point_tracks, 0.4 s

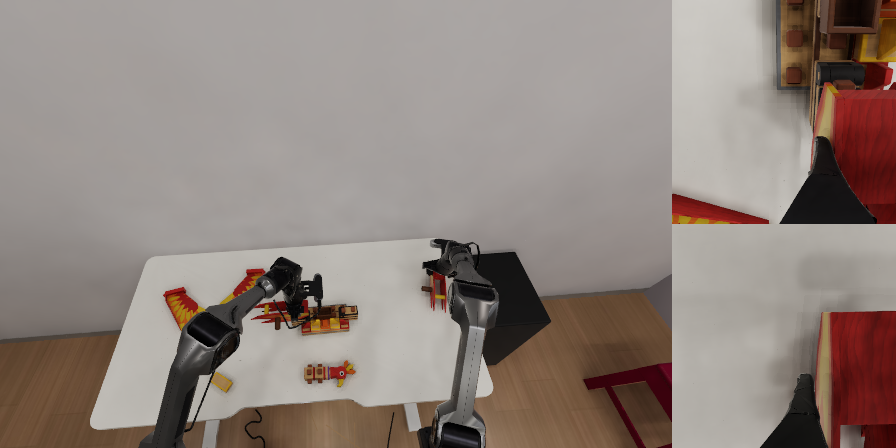R 372 177 1152, 4 43 90, 99 10 -10, 62. L -123 263 1011, 1 64 77, 9 77 -64, 41. Camera 1073, -1 -63 -77
0: (448.2, 262.3, 1.044)
1: (427.6, 271.8, 1.156)
2: (450.7, 274.5, 1.148)
10: (292.6, 288.9, 0.919)
11: (297.2, 316.3, 0.992)
12: (297.0, 298.3, 1.030)

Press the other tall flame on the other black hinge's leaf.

0: (447.3, 261.7, 1.051)
1: (427.1, 270.4, 1.164)
2: (449.8, 273.0, 1.156)
10: (292.6, 288.8, 0.919)
11: (297.2, 310.0, 1.005)
12: (297.1, 304.1, 1.017)
